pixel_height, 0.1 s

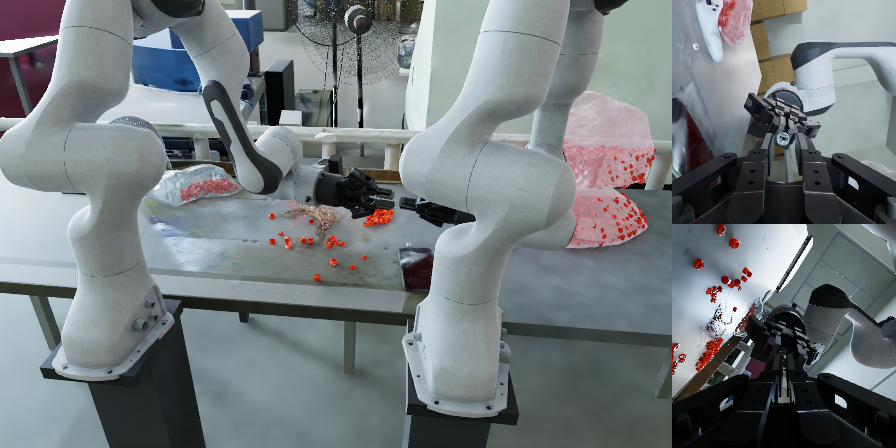R 160 518 984, -93 -1 37, -21 -82 -53, 4. L 110 517 1003, 93 -1 -37, -7 -98 -17, 21. Camera 666, 0 50 87, 100 0 0

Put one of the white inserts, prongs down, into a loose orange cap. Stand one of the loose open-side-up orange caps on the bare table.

R409204148500500500496 L385200148499500501499
